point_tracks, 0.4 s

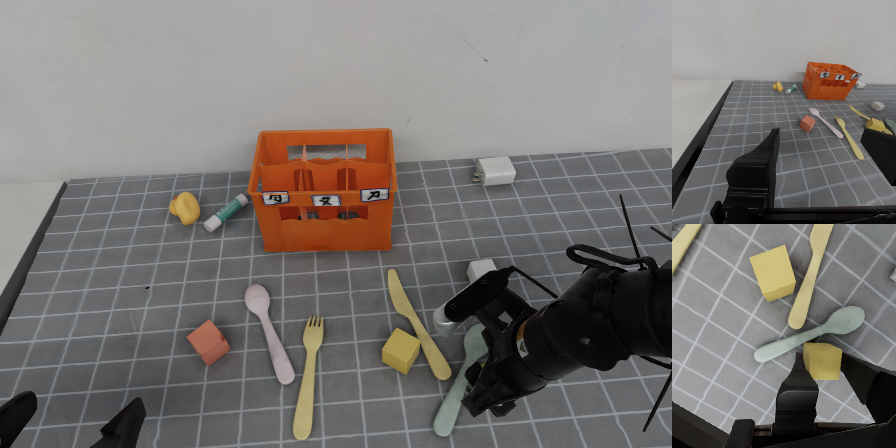R 181 179 557, -9 52 85, 81 -46 37, 49. L -225 164 422, 16 -46 87, 98 0 -19, 100. Camera 568, -4 -67 -74
0: (539.9, 348.0, 0.455)
1: (472.0, 397.0, 0.544)
2: (512.8, 362.6, 0.569)
10: (-36.9, 556.0, 0.317)
11: (140.5, 416.0, 0.411)
12: (19.6, 406.2, 0.433)

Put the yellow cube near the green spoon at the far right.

0: (539.9, 351.2, 0.456)
1: (480.8, 391.1, 0.551)
2: (504.8, 370.7, 0.566)
